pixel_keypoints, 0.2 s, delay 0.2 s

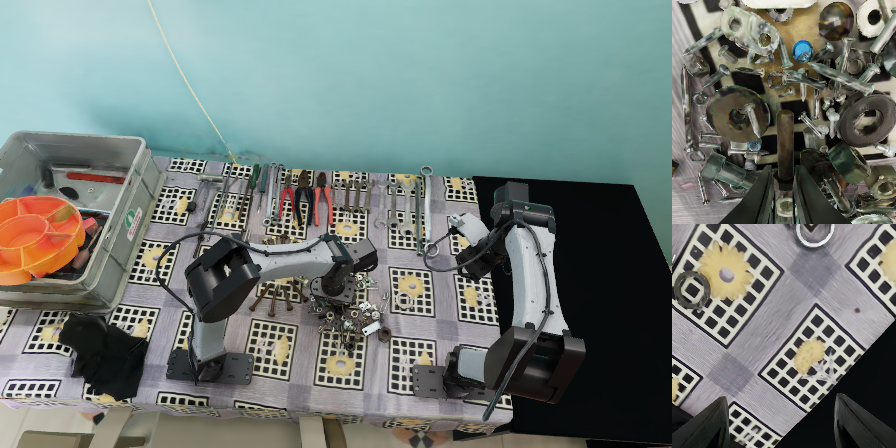R 307 94 879, -11 42 90, 82 -48 32, 57. L -9 193 993, -2 53 85, 97 20 -11, 13. Camera 977, 1 -53 -85

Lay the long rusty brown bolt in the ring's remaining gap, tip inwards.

R659533500621576499647548501 L497586514501616513492613512
